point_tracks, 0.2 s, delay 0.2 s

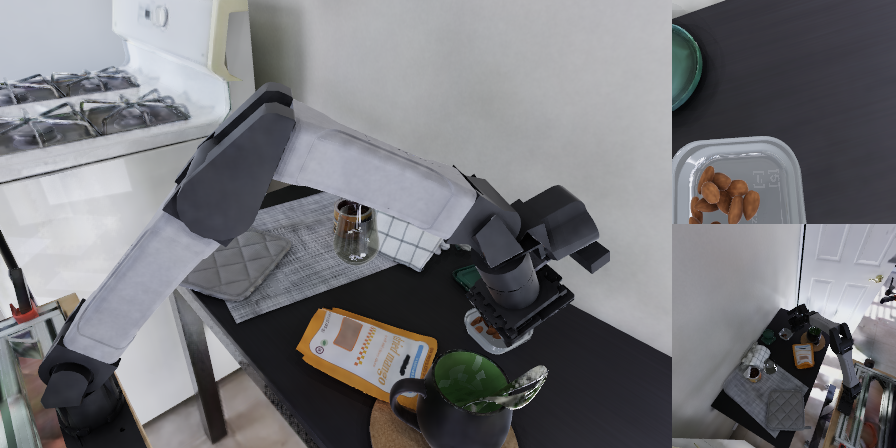R 232 152 585, 48 50 72, 41 60 -69, 36. Camera 510, 2 -84 -54
0: (480.2, 300.0, 0.499)
1: (486.6, 316.0, 0.605)
2: (513.8, 347.0, 0.566)

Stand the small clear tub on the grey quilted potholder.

0: (504.4, 316.0, 0.508)
1: (500.3, 322.3, 0.620)
2: (529.1, 352.9, 0.585)
